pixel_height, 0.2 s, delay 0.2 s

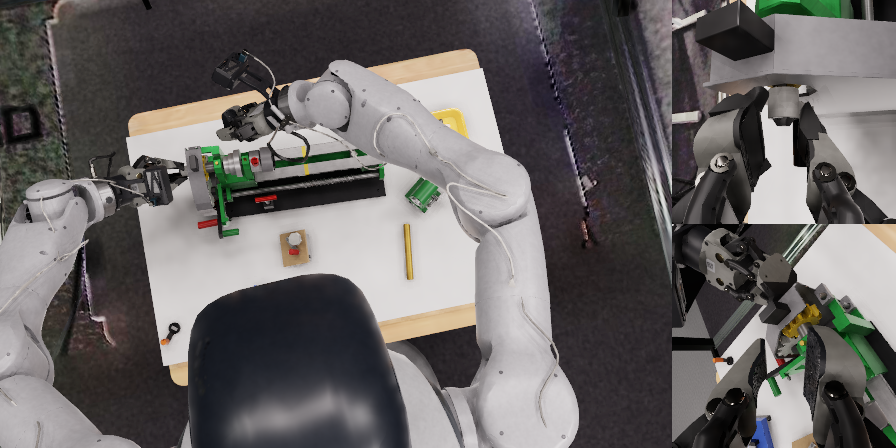R -197 1130 339, -84 54 -8, 33 61 72, 24. L -304 1238 287, 74 53 42, 14 48 -86, 17. Camera 1361, 0 99 15, 100 0 0

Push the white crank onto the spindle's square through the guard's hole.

R225130231500500500501 L181173122499500499483
